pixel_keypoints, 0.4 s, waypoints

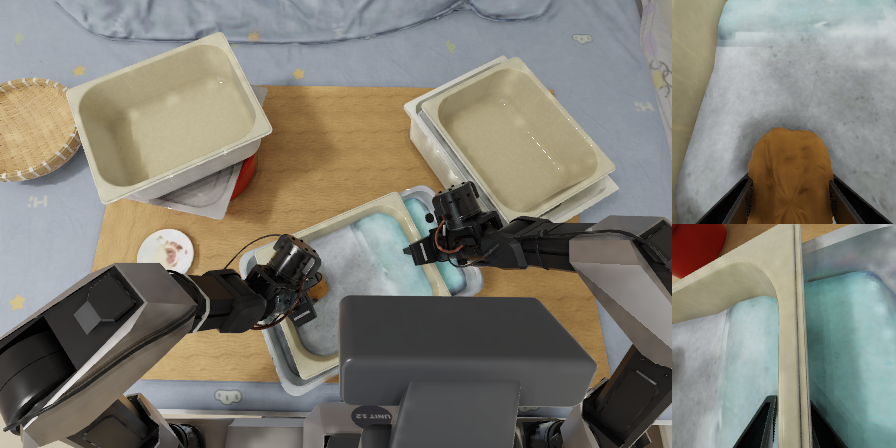R 157 52 689, -44 15 88, 84 -26 47, 16. L -56 129 664, 29 12 95, 46 85 -25, 44. Camera 763, 0 -29 -96

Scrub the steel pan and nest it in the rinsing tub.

R620526489572538496580534485 L387609325438615357428577352
